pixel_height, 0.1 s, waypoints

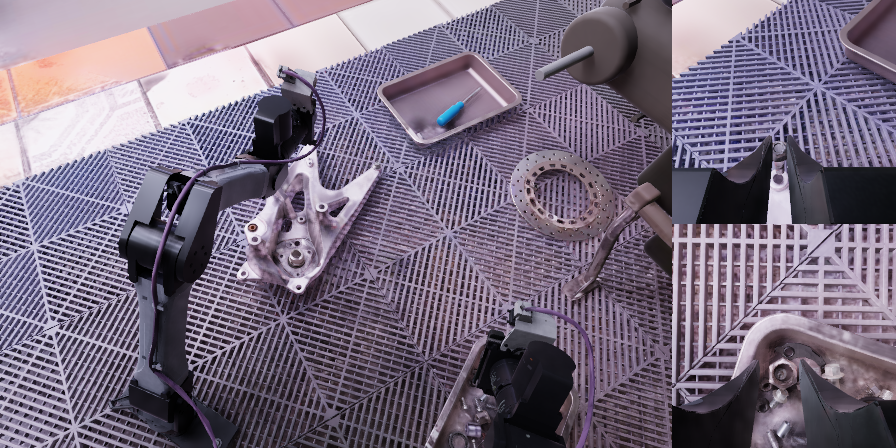R 273 747 157, 20 65 73, 97 0 -26, 30. L -53 680 657, 35 18 92, 93 1 -36, 10. Camera 804, 0 87 49, 100 0 0

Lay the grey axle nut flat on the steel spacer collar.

R493359051499500501499 L311115124502500499490
